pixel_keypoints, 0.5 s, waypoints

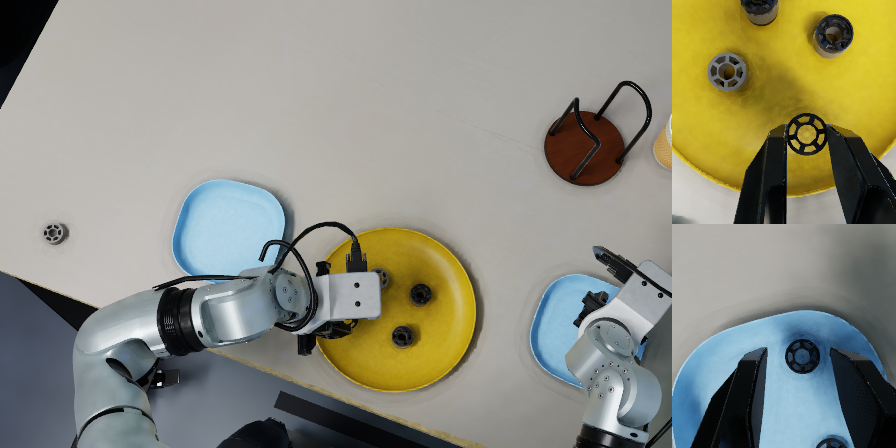R 330 101 986, 39 -22 90, 77 61 -19, 35. L 12 110 980, 50 24 83, 4 95 -30, 23. Camera 1017, 0 -29 -96

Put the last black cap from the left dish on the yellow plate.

R764686522754612520794657519 L470618520524665519522621517
